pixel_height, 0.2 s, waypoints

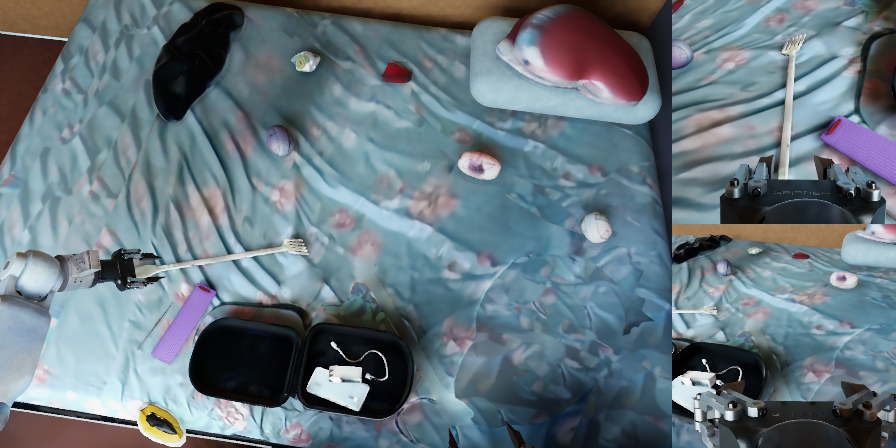R 256 1006 114, -13 59 80, 99 3 13, 103. L -417 1145 481, 55 75 36, 24 27 -93, 45. Camera 1251, 0 89 46, 100 0 0

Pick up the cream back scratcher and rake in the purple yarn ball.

L171263062500505503499
